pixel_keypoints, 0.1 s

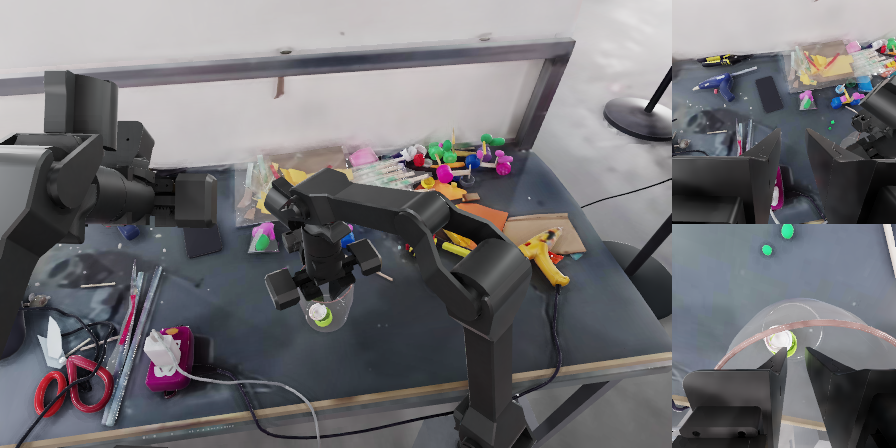R -17 129 752, 3 69 73, 91 -32 27, 17. L -231 -25 568, 2 2 100, 100 1 -2, 22. Camera 699, 0 -67 -74

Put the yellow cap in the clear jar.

R487535483482607486498597485 L277462500342473500311472500
